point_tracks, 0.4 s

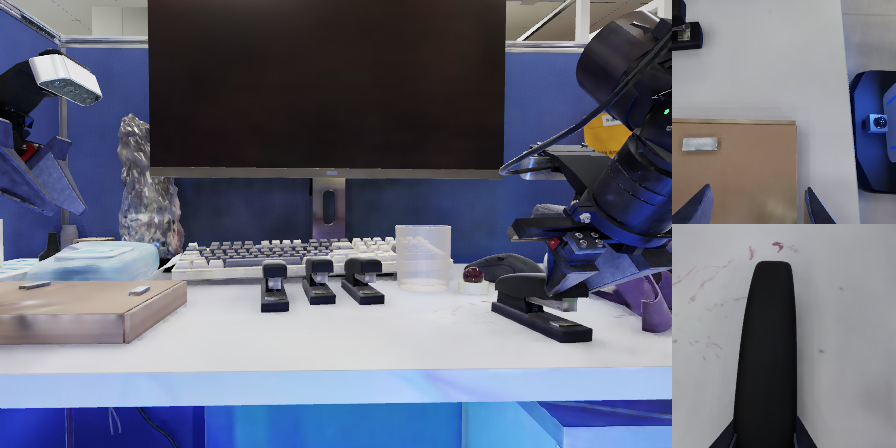R 207 56 398, -11 69 72, 98 -1 17, 27. L -246 -17 394, 70 71 4, 3 2 -100, 46. Camera 117, 0 -100 -4
0: (650.6, 186.0, 0.312)
1: (543.7, 287.3, 0.394)
2: (590.3, 285.2, 0.402)
10: (-39.9, 107.6, 0.389)
11: (35.1, 204.4, 0.361)
12: (79.3, 206.1, 0.427)

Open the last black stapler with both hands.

0: (649.6, 185.8, 0.312)
1: (552.4, 286.9, 0.395)
2: (571.6, 285.8, 0.399)
10: (-39.9, 107.9, 0.389)
11: (35.1, 204.7, 0.361)
12: (79.4, 206.4, 0.427)
